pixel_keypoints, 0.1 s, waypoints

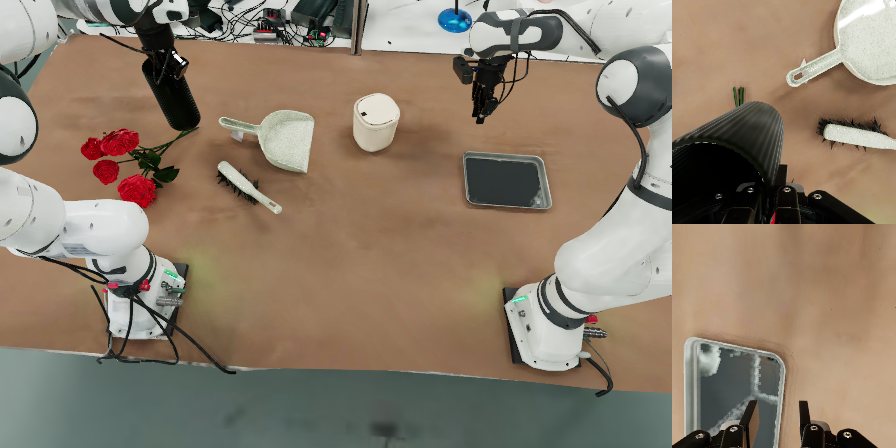R 436 -328 1166, 2 71 70, -6 -70 71, 37. L -415 -372 987, -1 46 89, 85 47 -24, 7. Camera 1030, 1 -45 -89

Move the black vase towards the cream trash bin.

R659285505649349503644338499 L331213477352278482346274479
